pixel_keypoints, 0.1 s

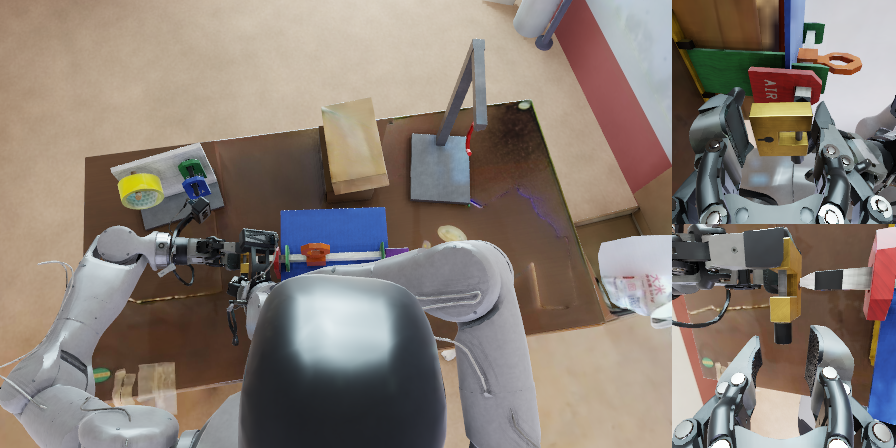R -183 119 1069, -39 -14 91, 90 11 41, 39. L -199 60 1119, 98 2 19, 18 -34 -92, 53. Camera 1224, 1 -35 -93

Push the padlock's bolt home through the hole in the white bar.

R425611507395587506425589508 L350541500408539517407545484
